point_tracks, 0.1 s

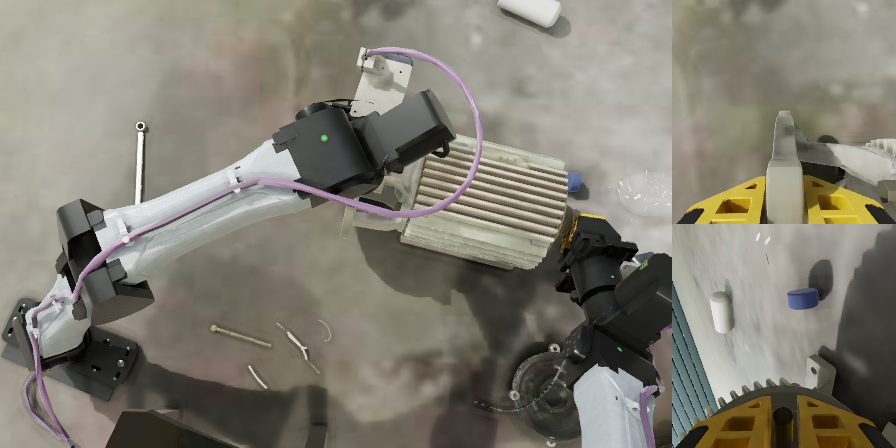R 344 1 773, 8 -71 70, -14 69 71, 9. L 49 -138 720, 15 -44 88, 97 25 -4, 12. Camera 861, 0 -18 -98
0: (602.3, 291.9, 0.688)
1: (584.8, 217.3, 0.763)
2: (575.4, 231.4, 0.783)
10: (363.6, 148.6, 0.614)
11: (385.1, 122.4, 0.719)
12: (361.1, 116.5, 0.720)

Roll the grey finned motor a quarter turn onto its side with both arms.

0: (604.2, 302.2, 0.666)
1: (579.5, 223.2, 0.739)
2: (573.1, 232.8, 0.754)
10: (351.3, 172.1, 0.595)
11: (368.6, 137.1, 0.699)
12: (353.6, 132.9, 0.699)
